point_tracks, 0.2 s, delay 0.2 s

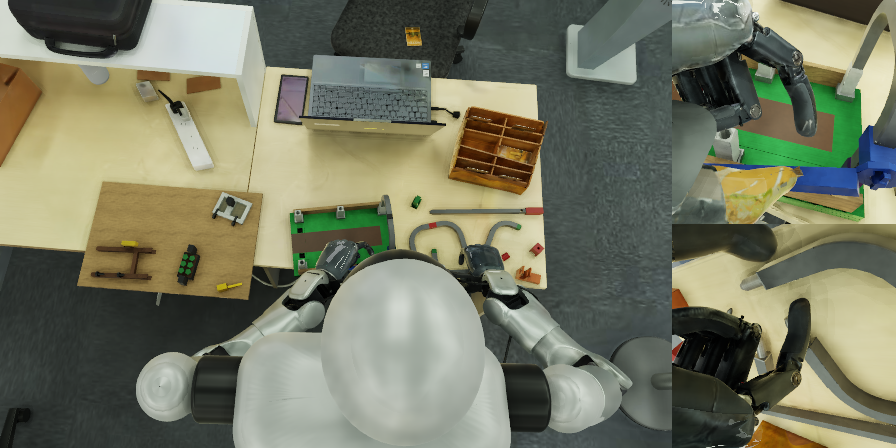R 322 119 1340, -10 32 94, -3 -95 32, 29, tips 27 108 126, 18 144 135, 2 107 74, -19 110 78, -39 109 74. L 85 89 1257, 65 23 73, 0 95 -30, 26, tips 55 -113 114, 58 -145 129, 28 -105 67, 7 -114 72, -12 -119 68. Camera 1323, 0 -33 -94
0: (478.9, 258.5, 1.227)
1: (463.2, 280.0, 1.332)
2: (461.2, 261.3, 1.348)
3: (0.027, 0.108, 0.126)
4: (0.018, 0.144, 0.135)
5: (0.002, 0.107, 0.074)
6: (-0.019, 0.110, 0.078)
7: (-0.039, 0.109, 0.074)
10: (339.4, 251.9, 1.170)
11: (371.8, 270.6, 1.250)
12: (371.4, 252.1, 1.264)
13: (0.055, -0.113, 0.114)
14: (0.058, -0.145, 0.129)
15: (0.028, -0.105, 0.067)
16: (0.007, -0.114, 0.072)
17: (-0.012, -0.119, 0.068)

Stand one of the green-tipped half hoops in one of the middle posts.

0: (477.8, 259.8, 1.233)
1: (462.1, 280.1, 1.339)
2: (460.2, 263.3, 1.353)
4: (0.018, 0.142, 0.135)
10: (339.4, 251.9, 1.170)
11: (371.9, 271.8, 1.249)
12: (371.4, 251.0, 1.265)
13: (0.055, -0.113, 0.113)
14: (0.057, -0.145, 0.129)
